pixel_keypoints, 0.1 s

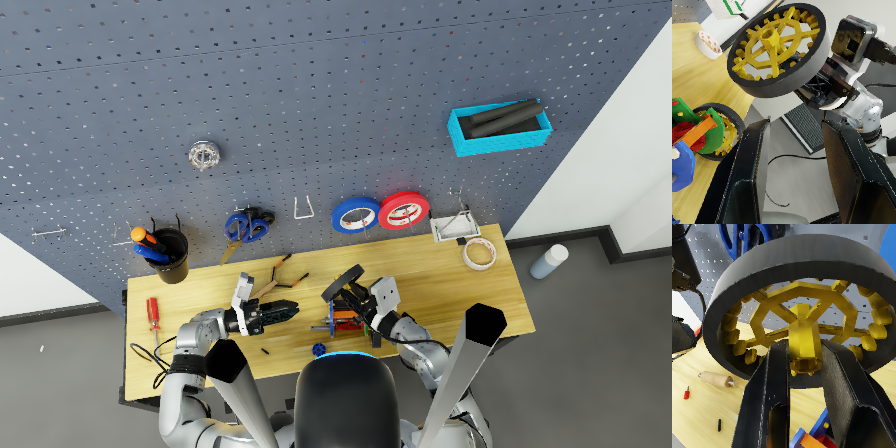R 21 128 947, -71 -53 47, 70 -46 54, 16. L -84 164 927, 97 -20 11, 15 16 -98, 29. Camera 1128, 1 -43 -90

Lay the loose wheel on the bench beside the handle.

R554654513500612499505601491 L398645499460631494459618500
